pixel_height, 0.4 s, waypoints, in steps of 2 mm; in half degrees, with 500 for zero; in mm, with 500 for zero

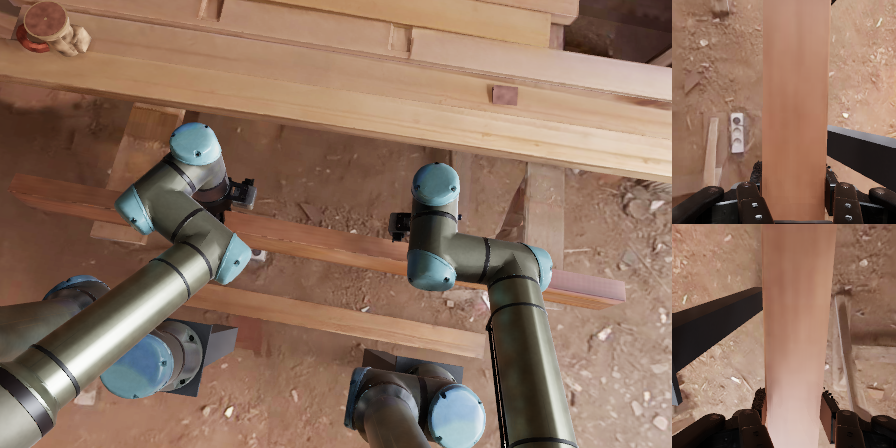R 292 973 120, 25 93 -25, 18 21 96, 46. L -176 1014 197, 1 97 -24, -18 -23 -96, 47. Camera 1863, 8 98 19, 100 -8 0

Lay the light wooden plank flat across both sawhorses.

R434257442500500500461 L223223422500500500462
